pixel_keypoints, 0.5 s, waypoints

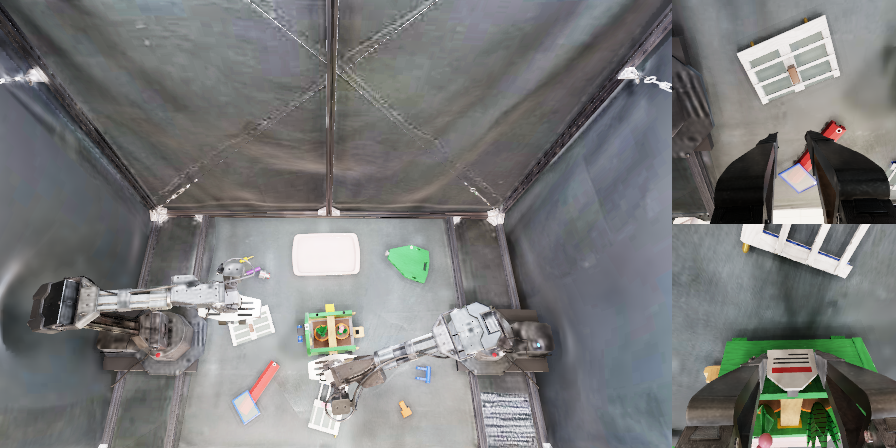R -4 389 1128, -6 19 98, -100 6 -7, 35. L -265 260 1064, -2 44 90, 100 1 2, 21. Camera 1243, 3 -44 -90

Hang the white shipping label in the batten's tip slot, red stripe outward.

R500713508501703506494703508 L393627500412643501394643500
